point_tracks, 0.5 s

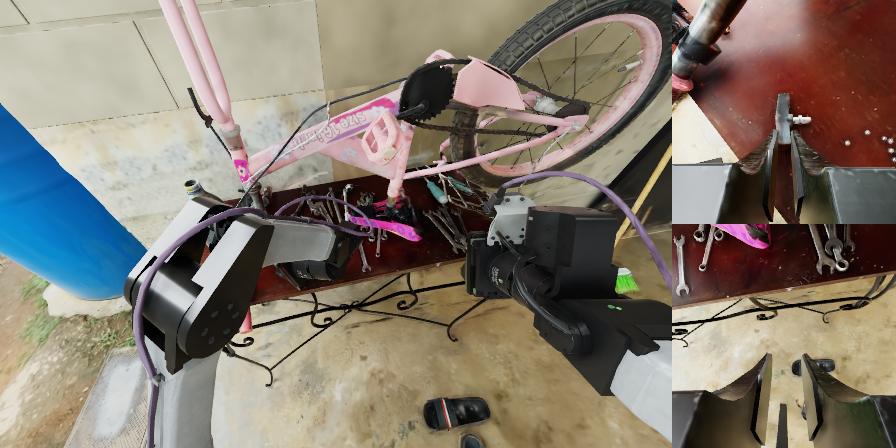R 251 83 464, 2 -19 98, 100 -7 -3, 26. L -122 125 637, -72 9 69, 49 -64 60, 12. Camera 558, -7 -69 -72
0: (518.2, 301.4, 0.346)
1: (460.5, 270.2, 0.465)
2: (486.1, 268.7, 0.463)
10: (319.7, 276.2, 0.555)
11: (291.0, 269.0, 0.647)
12: (283.5, 278.5, 0.628)

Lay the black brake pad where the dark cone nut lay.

0: (518.4, 301.4, 0.346)
1: (460.6, 270.1, 0.465)
2: (486.3, 268.6, 0.463)
10: (319.1, 278.7, 0.560)
11: (288.3, 271.4, 0.646)
12: (283.6, 277.5, 0.634)
